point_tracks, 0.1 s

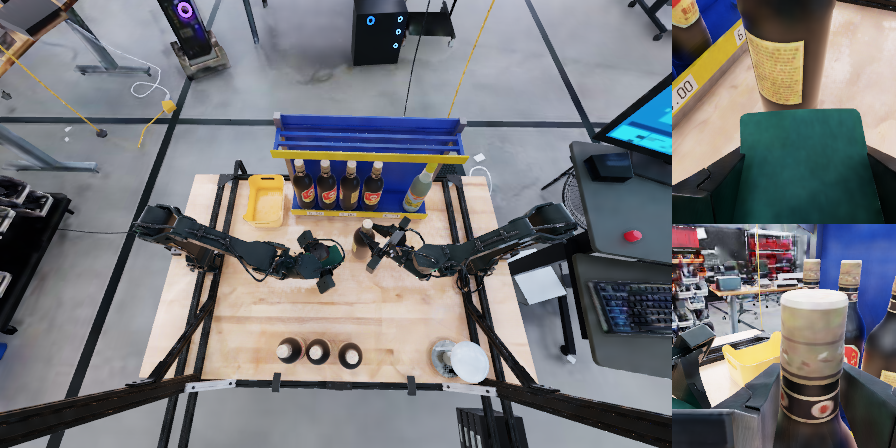R 85 16 745, -78 -56 30, 63 -72 29, 28. L -7 100 807, 72 -9 69, 43 84 -34, 51. Camera 929, 0 -41 -91
0: (402.3, 254.8, 0.709)
1: (360.9, 236.0, 0.738)
2: (371.1, 223.5, 0.752)
10: (302.0, 264.4, 0.724)
11: (338.7, 267.2, 0.795)
12: (328.8, 246.8, 0.819)

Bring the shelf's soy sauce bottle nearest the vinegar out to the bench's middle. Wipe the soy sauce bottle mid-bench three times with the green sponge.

0: (396.6, 259.1, 0.728)
1: (357.7, 239.6, 0.756)
2: (361.4, 234.1, 0.762)
10: (302.2, 264.9, 0.723)
11: (335.8, 261.4, 0.801)
12: (331.8, 253.1, 0.811)
